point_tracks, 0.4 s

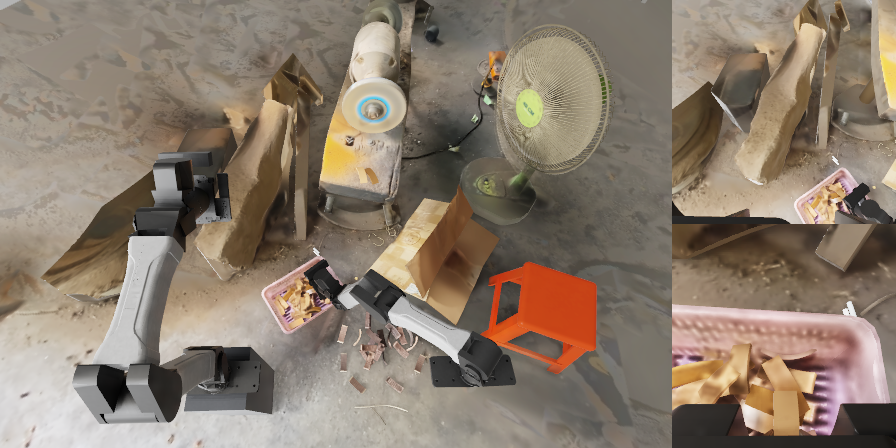R -63 253 1408, -45 -14 88, 78 -54 31, 19. L -286 -33 816, -5 -31 95, 100 -2 4, 73. Camera 1402, 2 -49 -87
0: (333.5, 298.0, 1.302)
1: (316.1, 291.2, 1.402)
2: (323.9, 285.3, 1.414)
10: (193.2, 226.3, 0.702)
11: (231.2, 209.2, 0.818)
12: (189.8, 210.0, 0.814)

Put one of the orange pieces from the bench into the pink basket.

0: (332.4, 298.9, 1.302)
1: (312.4, 293.4, 1.396)
2: (322.9, 284.8, 1.414)
10: (193.2, 226.3, 0.702)
11: (231.2, 209.3, 0.818)
12: (189.8, 210.1, 0.814)
